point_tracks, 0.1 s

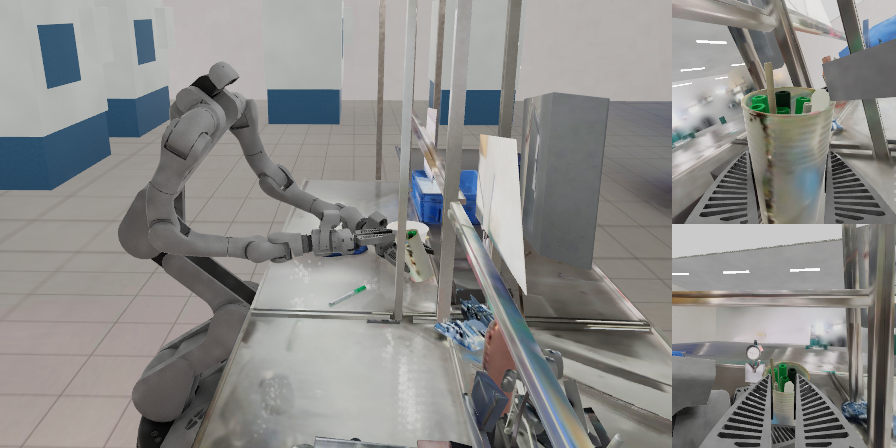R 162 33 1810, 99 -10 8, 11 30 -95, 28. L 256 111 1829, 62 38 -69, -76 50 -41, 95. Camera 837, 0 -94 -34
0: (350.1, 238.8, 1.800)
1: (387.4, 232.3, 1.833)
2: (390.5, 237.4, 1.787)
10: (392.3, 244.4, 1.912)
11: (405.4, 269.7, 1.806)
12: (431.8, 250.3, 1.853)

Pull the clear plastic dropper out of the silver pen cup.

0: (353.5, 239.2, 1.799)
1: (390.7, 232.6, 1.833)
2: (393.9, 238.0, 1.786)
10: (392.3, 244.4, 1.912)
11: (406.0, 269.3, 1.807)
12: (431.2, 250.8, 1.852)
